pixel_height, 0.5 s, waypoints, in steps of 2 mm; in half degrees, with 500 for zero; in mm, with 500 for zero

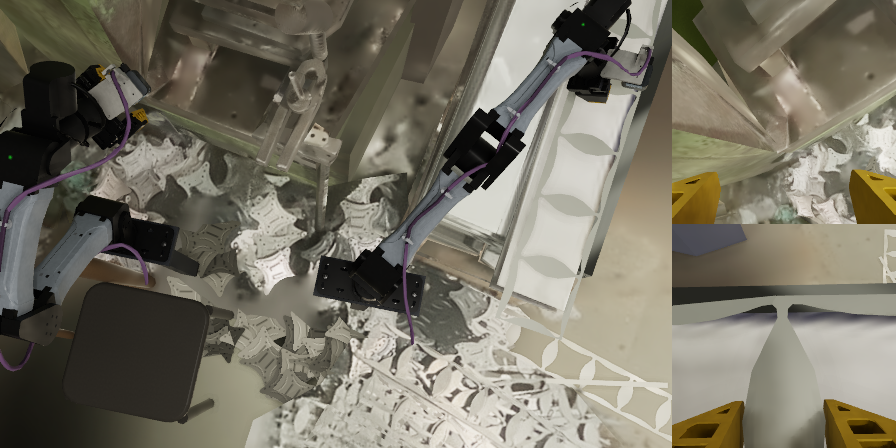R 512 1142 470, 63 76 -13, -33 10 -94, 36. L -351 1001 391, 30 72 63, 60 36 -71, 63. Camera 1969, 0 98 17, 100 0 0

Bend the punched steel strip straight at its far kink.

R611082406497506487464 L123096484500500500501
